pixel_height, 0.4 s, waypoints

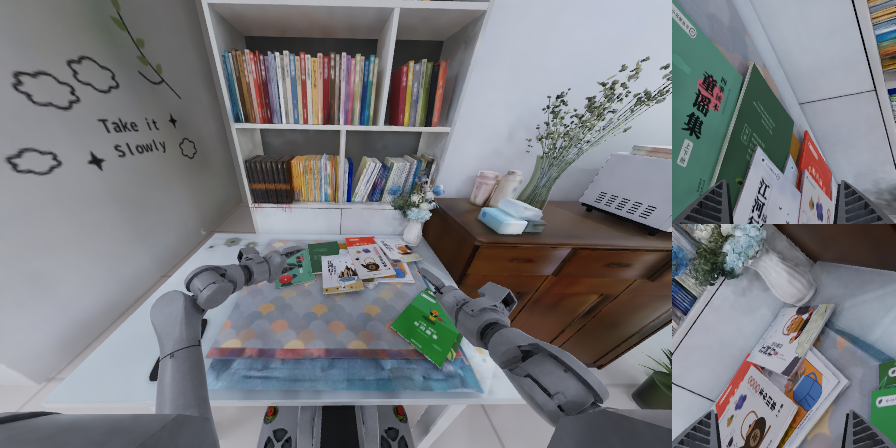R 309 450 430, -2 39 92, 59 75 -31, 83. L -140 478 576, 44 40 80, 40 -89 23, 70. Base. Camera 609, 1 49 87, 100 -2 0

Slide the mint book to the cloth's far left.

R429282144498509520492 L303256101488500485489 B500500500
